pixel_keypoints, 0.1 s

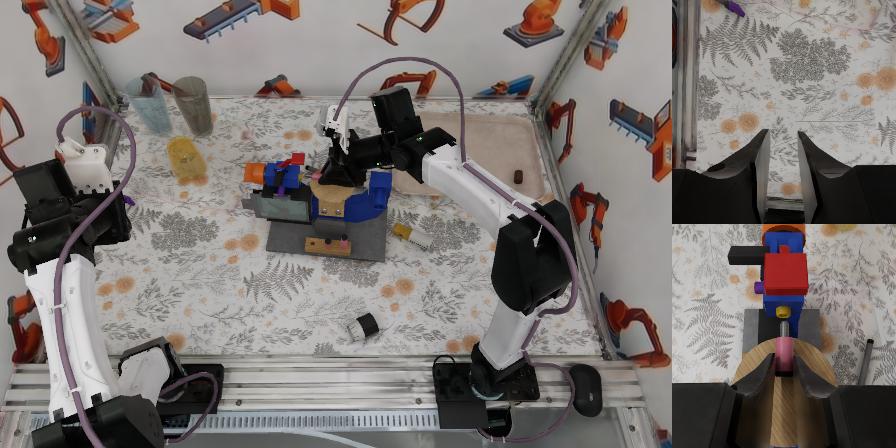R -23 -96 903, -90 13 42, 10 -87 48, 14. L -385 -2 821, -8 -27 96, 99 -8 7, 22. Camera 954, 2 -49 -87

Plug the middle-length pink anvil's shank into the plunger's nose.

R543412504486436509488424502 L256529500295497500275499500
